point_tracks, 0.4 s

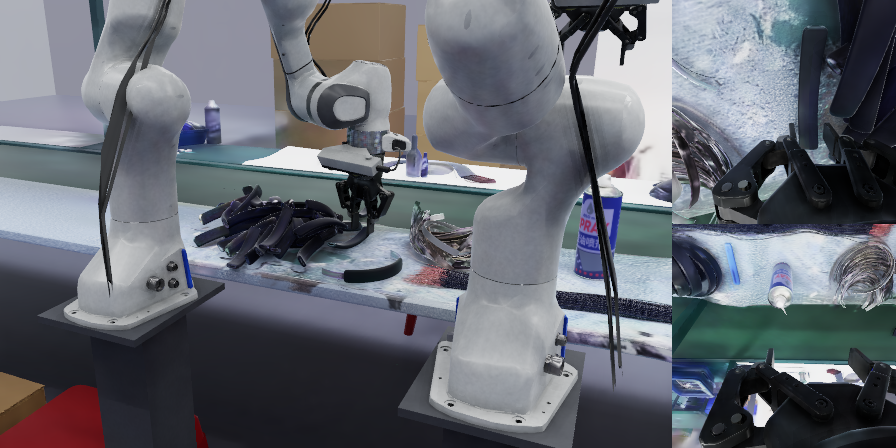R 417 -263 1019, 20 72 67, -92 -10 38, 88. L 58 5 1352, -4 94 34, -79 -23 57, 37. Camera 449, 0 -95 -30
0: (596.7, -7.1, 0.939)
1: (626.8, 63.7, 0.999)
2: (556.2, 63.6, 1.040)
10: (365.3, 172.7, 1.312)
11: (351.8, 223.1, 1.369)
12: (373.3, 229.3, 1.336)

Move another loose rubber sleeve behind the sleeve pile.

10: (365.9, 182.1, 1.324)
11: (352.2, 231.7, 1.380)
12: (373.8, 238.1, 1.348)
